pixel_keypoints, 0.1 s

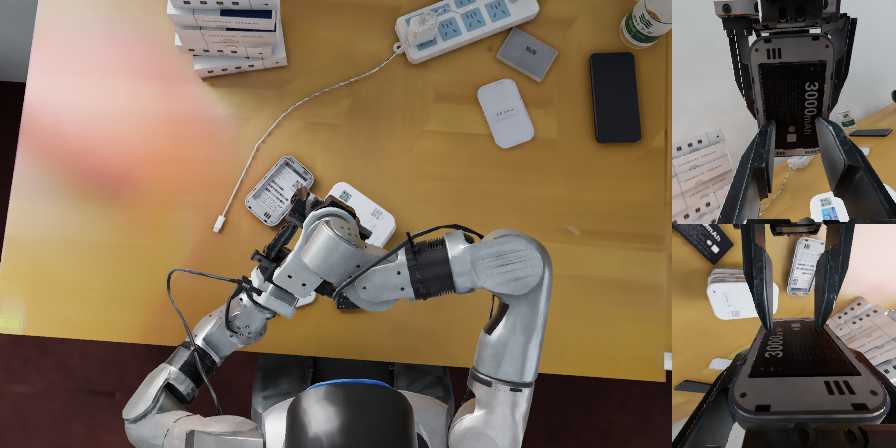R -13 -20 924, -7 -29 95, -83 -51 -22, 62. L -29 1 939, 55 -74 -40, 84 48 26, 31. Camera 1115, 0 -14 -99

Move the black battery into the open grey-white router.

R507499505513492504471453508 L431599500492515499462489501
